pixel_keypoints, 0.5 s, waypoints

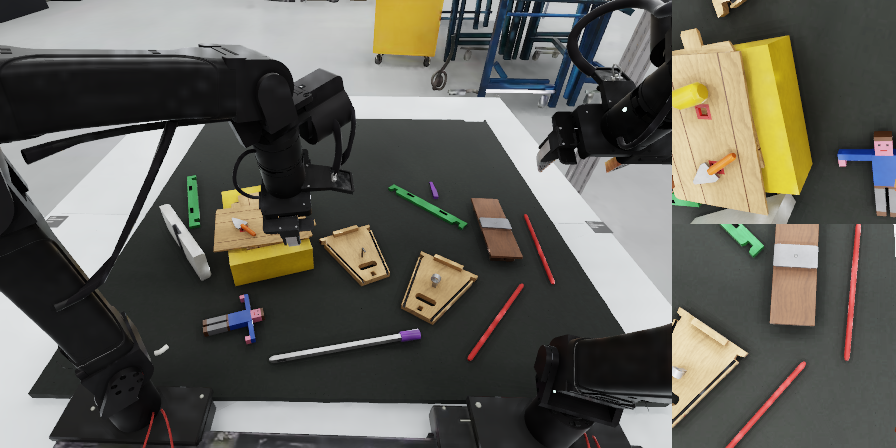R 335 -83 503, 1 30 95, 100 1 -2, 90. L -68 -15 576, 2 50 87, 10 86 -50, 90. Camera 563, 0 -76 -65

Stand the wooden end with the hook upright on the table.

R810335500 L514459583488553577524485561
